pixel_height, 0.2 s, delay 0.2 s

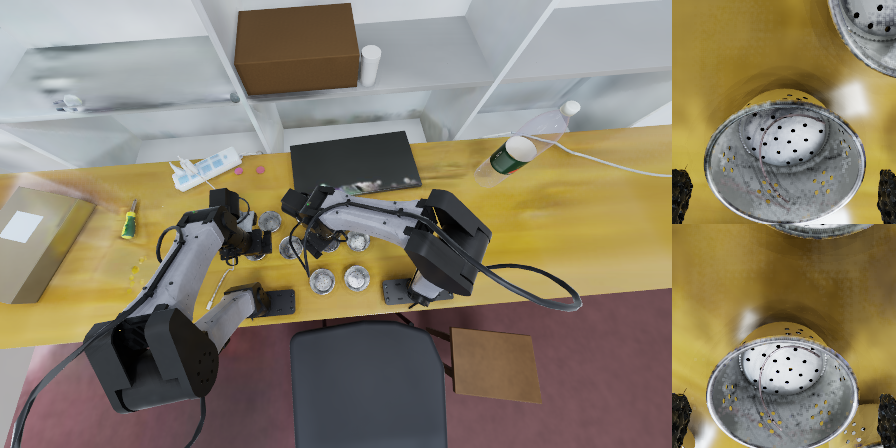R -34 650 168, 2 100 -1, 70 0 71, 94. L -259 652 136, 0 100 -2, 99 0 14, 94. Camera 700, -1 95 32, 100 2 0

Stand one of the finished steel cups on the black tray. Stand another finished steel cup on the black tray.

R329241036500500499500 L256250036501500500500
